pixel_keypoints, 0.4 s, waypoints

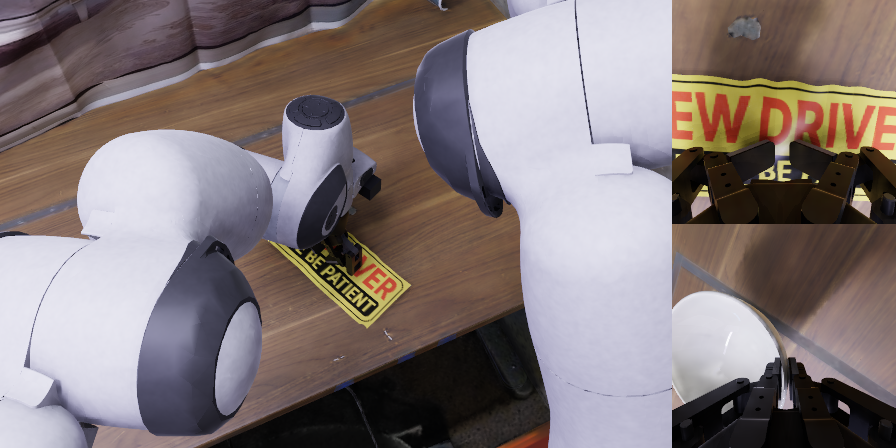R 307 -147 1010, -26 37 89, 78 62 -3, 6. L -17 49 1036, 2 55 83, 76 53 -37, 17. Camera 897, 0 -55 -84

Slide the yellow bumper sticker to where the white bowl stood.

R743294499692353499703365500 L515496488526563494501554487
